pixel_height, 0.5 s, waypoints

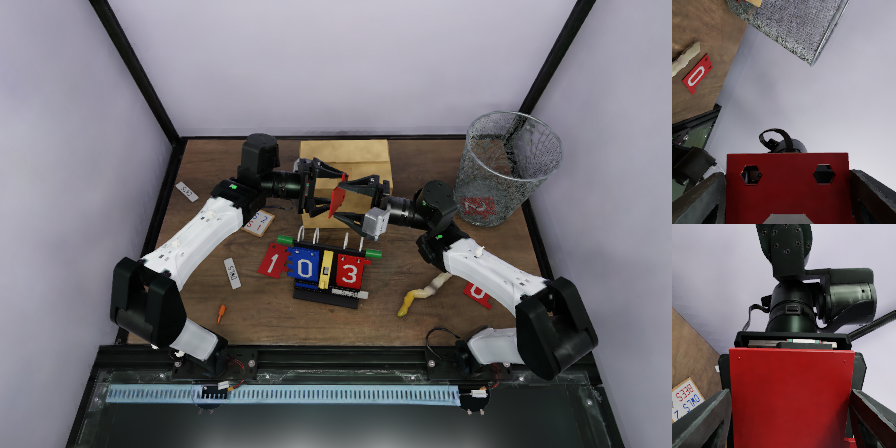R 5 626 434, -98 -9 17, 16 -87 47, 64. L -1 651 481, 96 25 10, 18 -86 47, 64. Camera 959, -1 86 52, 100 1 0

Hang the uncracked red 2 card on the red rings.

R342202332500500500514 L339190309500501500459
